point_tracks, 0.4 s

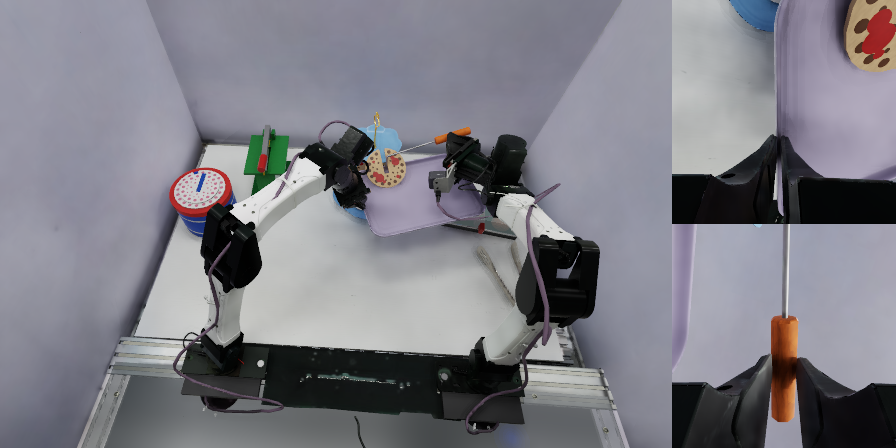R 294 -218 914, -60 -55 59, -29 -54 -79, 19. L 64 -54 914, 28 12 95, 88 -42 -21, 4. Camera 921, 1 -56 -83
0: (489.0, 160.4, 0.843)
1: (449.8, 145.5, 0.930)
2: (449.2, 134.4, 0.898)
10: (349.2, 193.6, 0.800)
11: (364.8, 201.1, 0.911)
12: (356.5, 205.1, 0.916)

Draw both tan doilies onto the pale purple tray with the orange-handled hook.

0: (487.0, 175.2, 0.827)
1: (452.8, 155.6, 0.916)
2: (452.3, 149.7, 0.901)
10: (349.2, 193.5, 0.799)
11: (364.1, 201.4, 0.912)
12: (357.2, 204.7, 0.916)
